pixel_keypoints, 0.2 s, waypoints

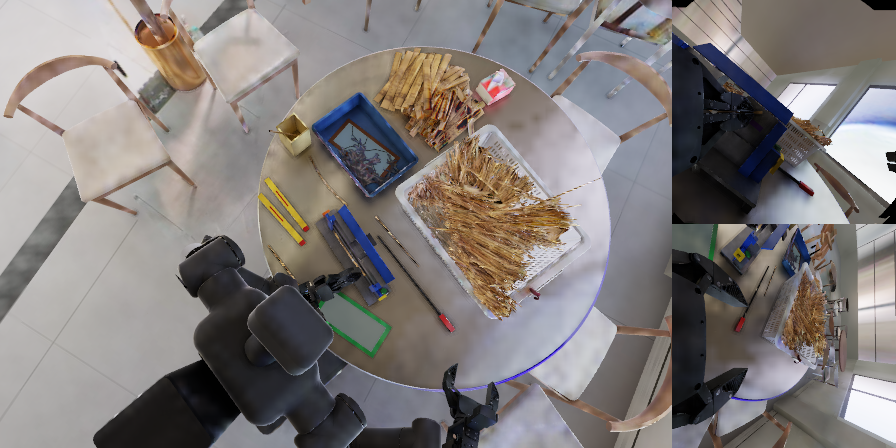R 411 428 1123, 38 -61 70, 89 45 -9, 108. L 76 167 1320, 90 -43 -3, 35 68 64, 5. Camera 1450, 0 -20 -98

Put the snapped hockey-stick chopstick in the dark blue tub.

L488597497520577494519573499
